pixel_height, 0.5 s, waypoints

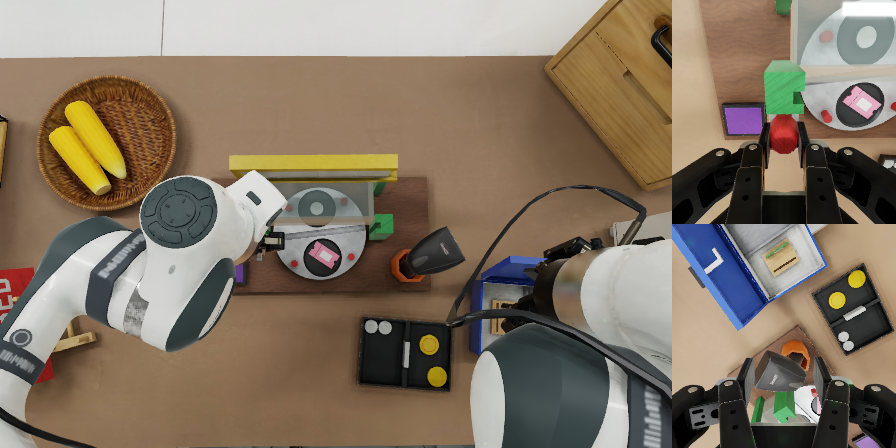R 235 567 -15, 0 100 0, -59 0 -81, 52. L -153 732 58, -1 100 -2, 100 1 1, 26. Camera 870, -1 99 13, 100 1 0

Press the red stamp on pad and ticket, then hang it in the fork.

R522292303500500500501 L251248136501499501474
